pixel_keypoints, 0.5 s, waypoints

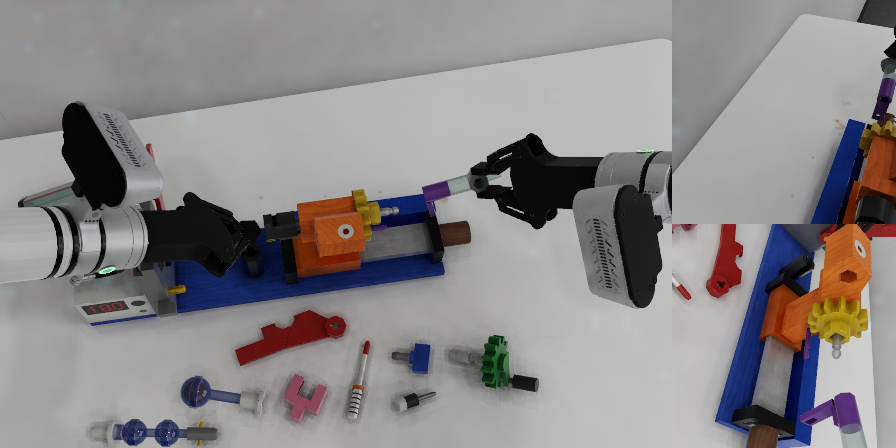R 154 -44 762, -63 -7 77, -29 -90 -32, 18. L -88 8 760, 66 -3 75, 53 73 -44, 0. Camera 785, 0 -46 -89

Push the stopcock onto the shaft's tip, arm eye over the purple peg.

R753470520643469500641442508 L314518500418523500409501500
